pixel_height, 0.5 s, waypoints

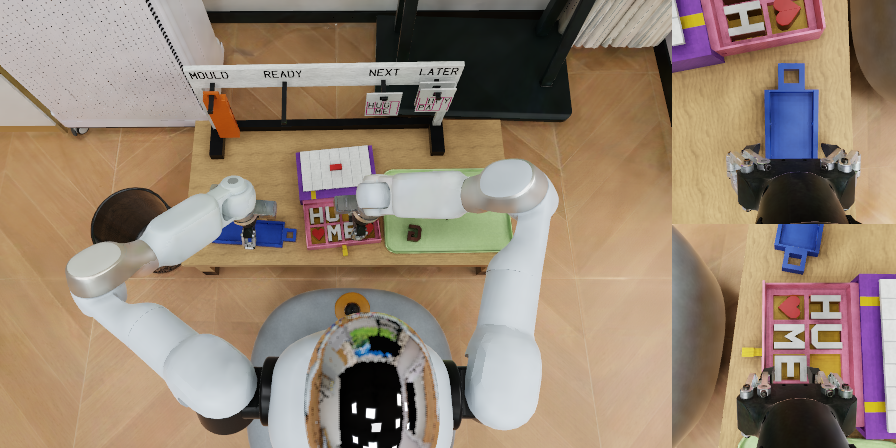R 36 1336 394, -18 98 1, -10 -3 99, 48. L -246 1354 392, 0 100 0, -7 0 -100, 92. Camera 1584, -1 96 29, 100 1 0

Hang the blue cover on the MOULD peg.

R351230245500500500489 L256232229500500500475
